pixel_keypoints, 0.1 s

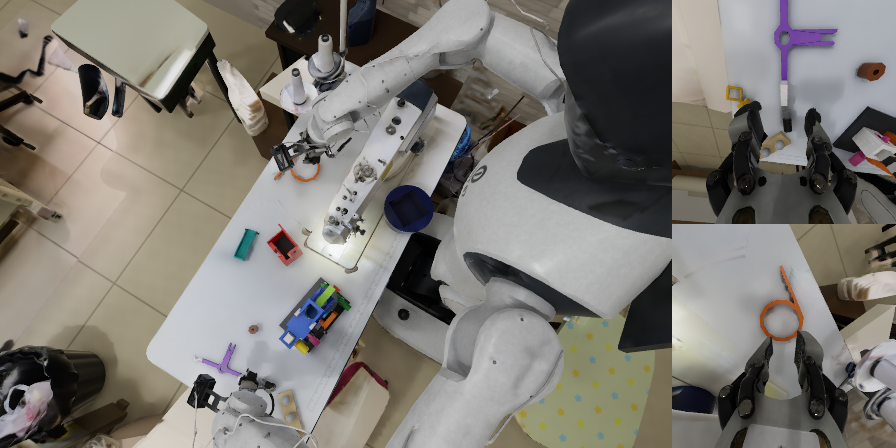R -99 -206 972, -39 19 90, -41 -91 1, 31. L -244 435 864, -23 17 96, 33 -91 24, 55. Camera 1017, 0 -24 -97

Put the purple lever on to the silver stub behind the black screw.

R485367562472404551466378552 L409764500417717501404764499
